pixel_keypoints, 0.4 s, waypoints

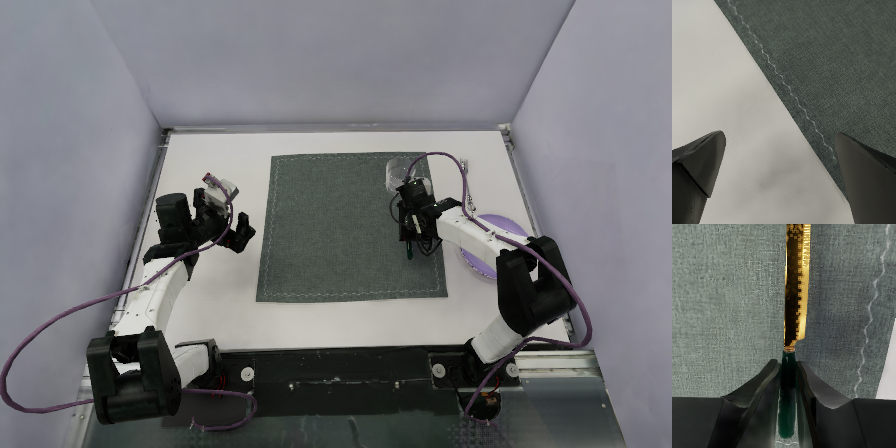R 192 25 1020, -2 2 100, 100 -1 2, 11. L -242 -4 939, 48 -39 79, 84 47 -28, 91. Camera 953, 1 -51 -86

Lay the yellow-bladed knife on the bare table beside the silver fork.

R621510468601511472609510472 L377523510432510508394476510
